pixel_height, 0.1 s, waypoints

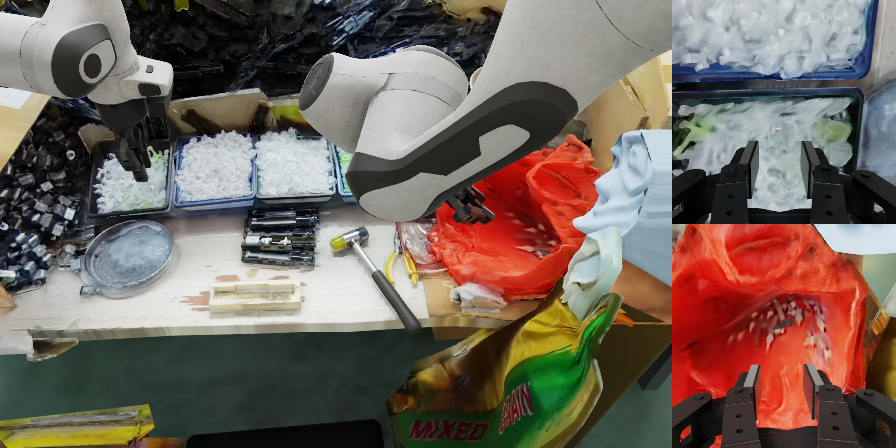R 194 574 579, 68 72 13, 18 0 -98, 30. L -351 636 751, -2 100 0, 9 0 -100, 30. Camera 727, -1 72 69, 100 2 0

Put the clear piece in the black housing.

R478206153500500499500 L149167084499500498500
